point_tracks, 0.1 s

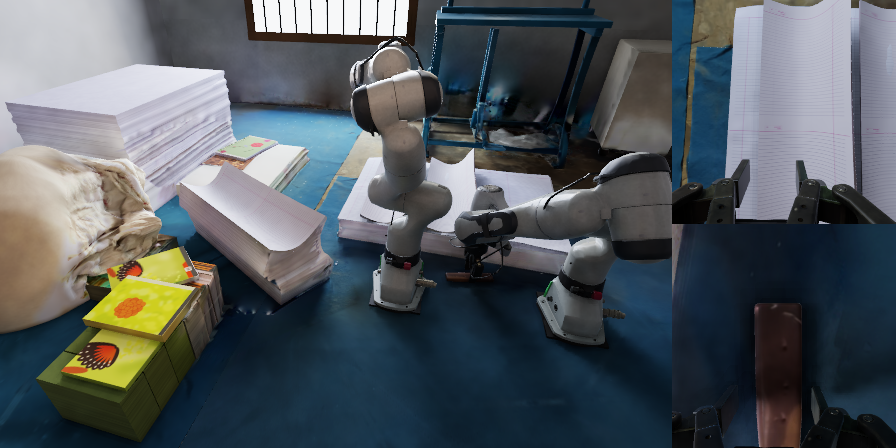R 472 178 1381, 2 82 57, -4 57 -82, 66. L 198 -363 1556, 7 67 74, 97 14 -22, 44. Camera 938, -1 -83 -56
0: (475.9, 247.7, 1.313)
1: (466.8, 266.4, 1.416)
2: (472.8, 282.9, 1.346)
10: (386.5, 105.9, 1.468)
11: (393.7, 133.6, 1.549)
12: (377.6, 132.1, 1.563)

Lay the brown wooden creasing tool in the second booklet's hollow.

0: (475.3, 249.5, 1.313)
1: (465.9, 268.5, 1.416)
2: (471.7, 284.9, 1.344)
10: (386.5, 105.9, 1.468)
11: (393.7, 133.6, 1.549)
12: (377.7, 132.2, 1.563)
